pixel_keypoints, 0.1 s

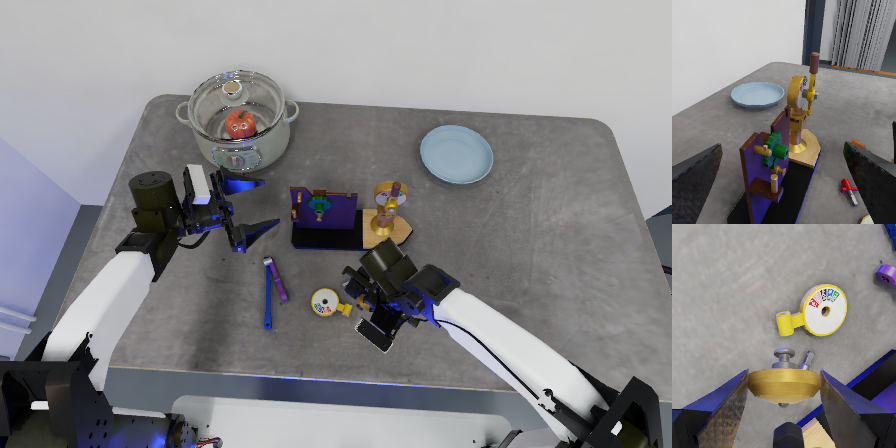R 61 153 735, -29 29 91, -78 -63 -5, 50. L -129 -40 678, 91 -23 36, 38 82 -43, 88. Camera 820, 1 -46 -89

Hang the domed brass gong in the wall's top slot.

R556595491533607493524591495 L364489500440505498423433502
